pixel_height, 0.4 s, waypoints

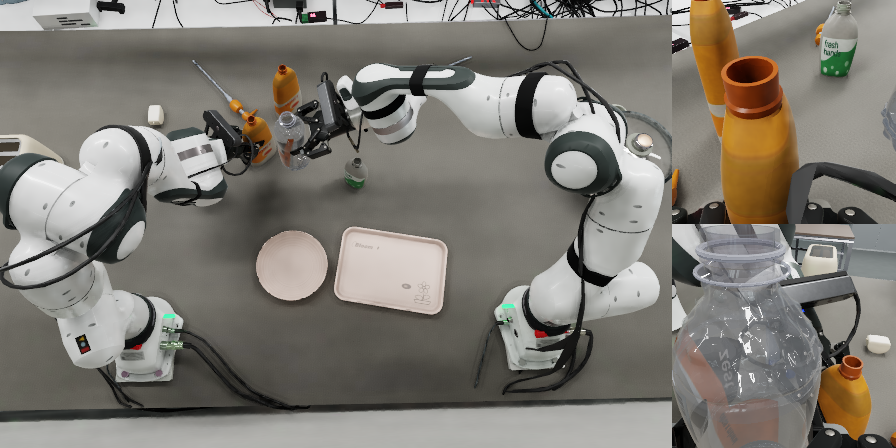R -115 1059 574, -88 44 -17, -20 -4 98, 73. L -229 1184 646, 61 57 54, 66 0 -75, 40. Camera 1301, 0 95 31, 100 0 0

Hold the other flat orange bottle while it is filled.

R290179251497475504460 L255139120500501500541
